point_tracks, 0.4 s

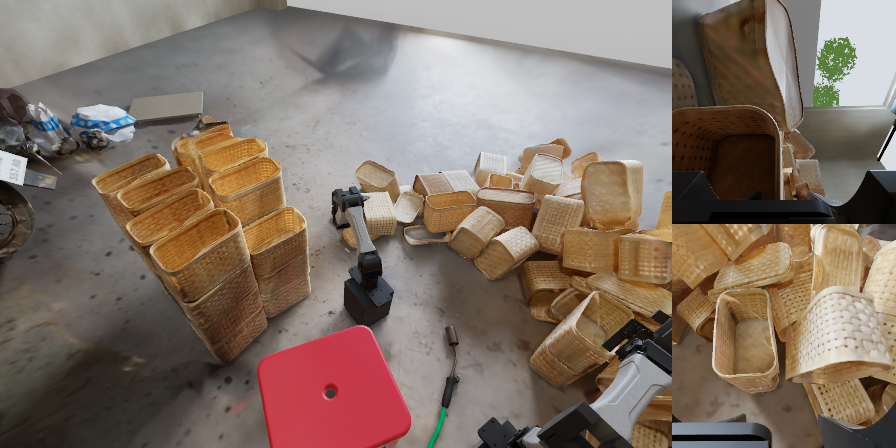R 760 357 847, 61 19 77, 55 59 -59, 74. L 164 -117 1668, 70 -50 51, 3 -69 -72, 47. Camera 1273, 0 -70 -72
0: (631.7, 367.7, 0.754)
1: (608.8, 346.3, 0.874)
2: (647.8, 376.5, 0.819)
10: (352.0, 212.4, 1.608)
11: (368.6, 196.3, 1.644)
12: (367.2, 206.0, 1.693)

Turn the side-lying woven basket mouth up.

0: (631.7, 367.7, 0.755)
1: (608.8, 346.3, 0.874)
2: (647.7, 376.6, 0.819)
10: (352.0, 212.7, 1.610)
11: (367.7, 200.1, 1.666)
12: (367.3, 203.0, 1.680)
